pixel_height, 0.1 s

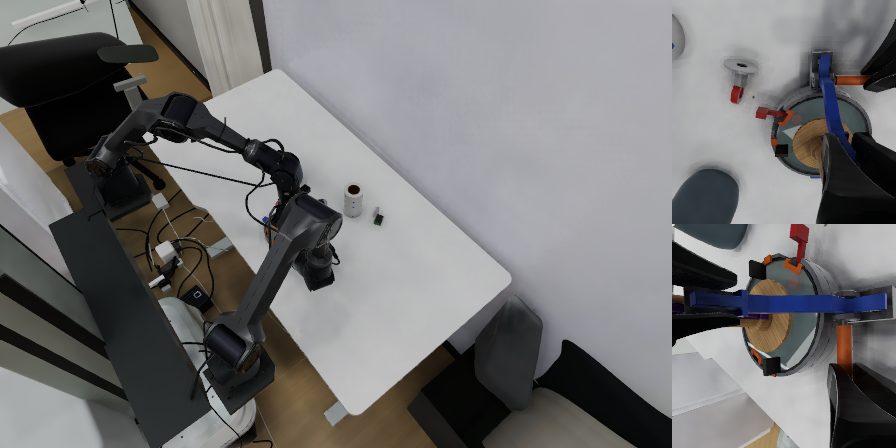R -116 1064 595, -36 67 66, 58 71 -41, 9. L -115 985 657, 0 100 2, -58 2 -81, 13. Camera 1095, 0 84 55, 100 0 0

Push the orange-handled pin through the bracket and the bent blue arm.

R295252031502497499491 L293220109499500502487
